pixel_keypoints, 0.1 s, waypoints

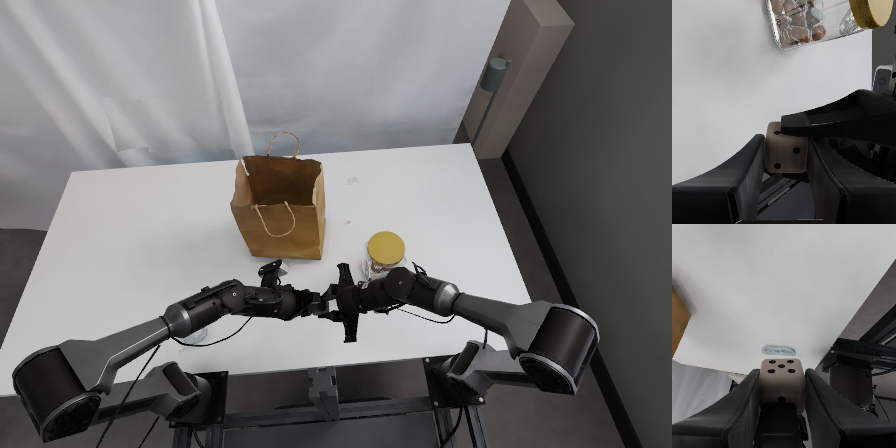R -26 187 791, -70 32 63, 8 92 -38, 29. L -47 183 784, 70 22 68, 71 -32 -63, 29. Camera 923, -2 -52 -85

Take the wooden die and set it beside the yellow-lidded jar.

R528610502489618496489632510 L435617501490619491469626508
